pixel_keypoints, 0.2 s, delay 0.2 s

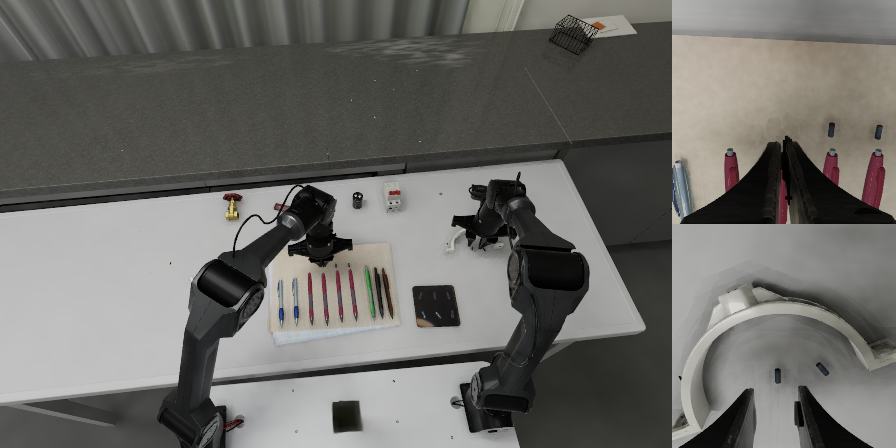R 345 44 1022, 2 53 85, 96 21 -16, 20. L -33 88 995, 3 51 86, 99 -10 3, 3. Camera 942, -2 -52 -85

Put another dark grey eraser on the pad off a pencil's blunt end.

R650495526630531523643535524 L484527528490562525484562525
